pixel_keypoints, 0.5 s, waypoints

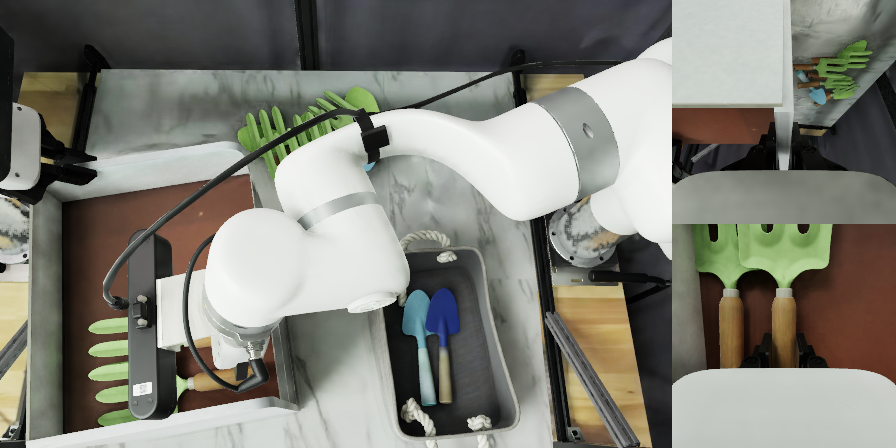R -126 131 658, -25 38 89, -17 -92 34, 22. L -313 -68 676, 63 16 76, -17 -93 34, 11. Camera 1007, 0 -34 -94

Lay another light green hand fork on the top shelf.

R405625498398692496393629500 L143378500248408497249429502
